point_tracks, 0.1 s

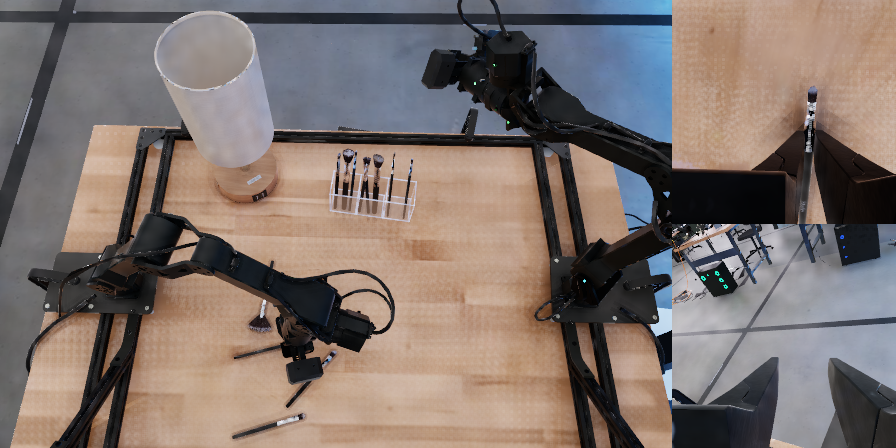R 200 -310 946, -44 -62 64, 87 -12 48, 25. L -91 232 1008, -23 46 85, 24 88 -41, 5. Camera 1025, 1 -42 -91
0: (486.4, 84.2, 0.869)
1: (435.6, 54.5, 0.935)
2: (454.3, 55.4, 0.957)
10: (299.9, 324.5, 0.905)
11: (290.6, 349.1, 1.002)
12: (288.0, 336.6, 1.013)

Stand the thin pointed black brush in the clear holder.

0: (486.4, 84.2, 0.869)
1: (435.6, 54.4, 0.935)
2: (454.5, 55.4, 0.957)
10: (299.7, 324.4, 0.905)
11: (290.3, 347.8, 1.003)
12: (288.2, 337.9, 1.012)
